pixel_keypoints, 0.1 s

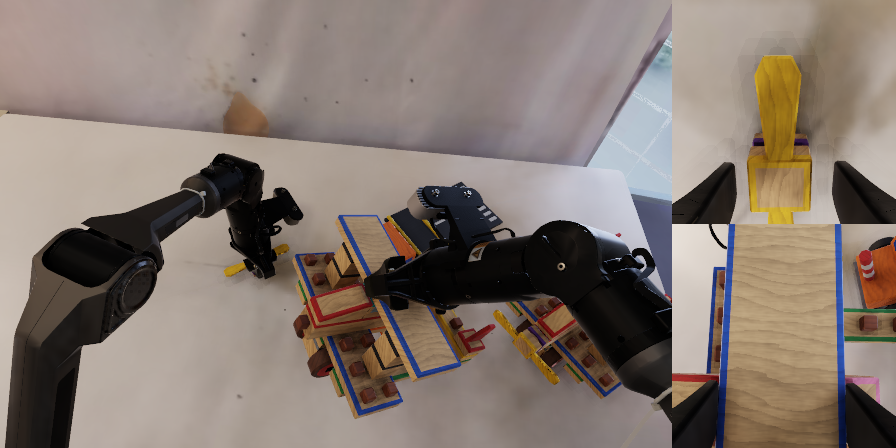R 72 71 535, -53 19 82, 84 -1 55, 63. L -147 67 832, -1 61 79, 47 70 -53, 53. Camera 733, 0 -61 -79

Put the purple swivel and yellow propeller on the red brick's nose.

R639572500547590521573586480 L412494500428574502415534498
